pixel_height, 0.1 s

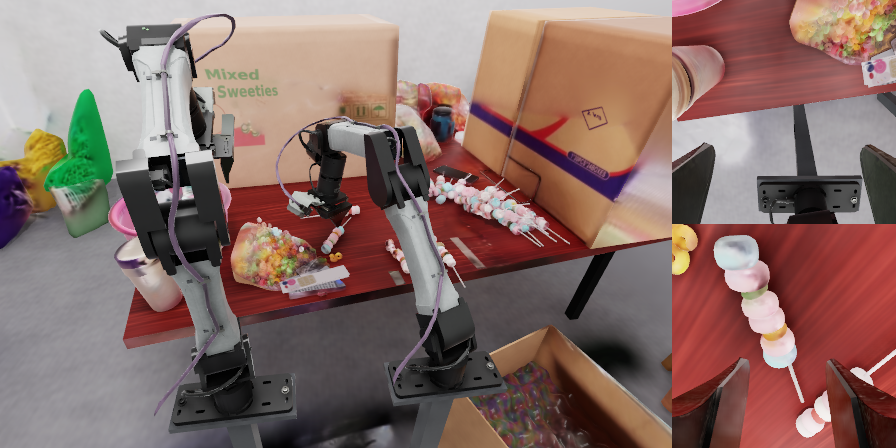R -16 565 823, -19 98 -6, -76 -11 64, 46. L -252 328 623, -5 89 46, 99 1 10, 87. Camera 637, 0 58 82, 100 0 0

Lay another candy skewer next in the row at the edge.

R330223061499498497501 L202175309
